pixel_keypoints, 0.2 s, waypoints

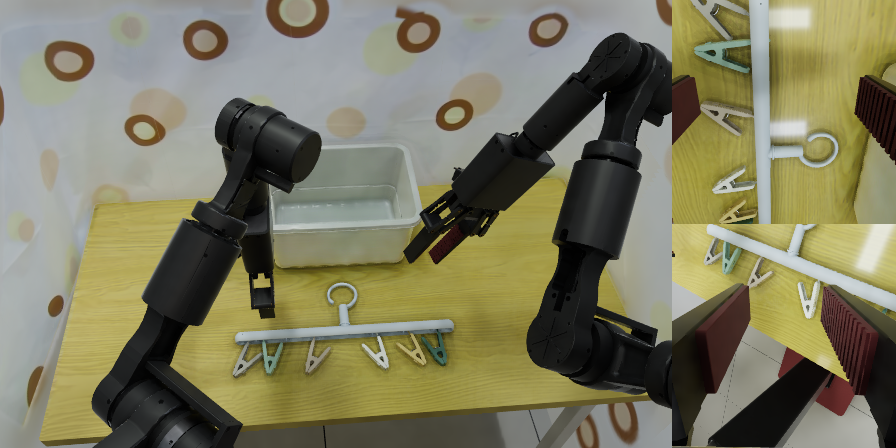R 133 42 869, -49 63 60, 80 6 59, 43. L -109 105 934, 0 60 80, -9 -80 60, 86. Camera 914, 0 -65 -76

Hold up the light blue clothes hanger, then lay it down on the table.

R638465498571541496603544500 L442556524448580520449663517
